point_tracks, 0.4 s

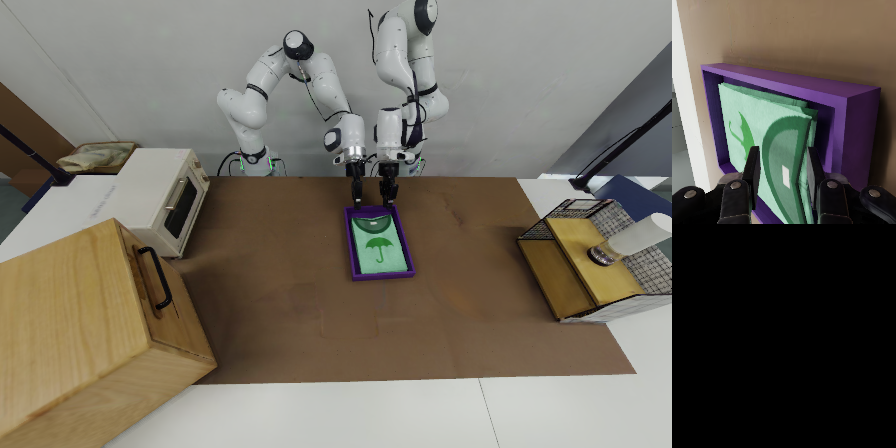R 83 -67 948, 5 100 5, -5 -4 100, 36. L 199 -72 951, 3 96 29, 16 28 -95, 36. Camera 799, 4 -58 -82
0: (356.1, 175.4, 0.943)
1: (358.6, 206.5, 0.921)
2: (356.6, 206.9, 0.976)
10: (388.6, 174.0, 0.916)
11: (390.2, 207.1, 0.924)
12: (385.0, 204.0, 0.978)

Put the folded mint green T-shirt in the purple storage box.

0: (354.6, 161.9, 0.922)
1: (356.9, 193.9, 0.906)
2: (355.0, 194.3, 0.962)
10: (391.4, 160.1, 0.892)
11: (392.0, 194.2, 0.905)
12: (386.7, 191.3, 0.957)
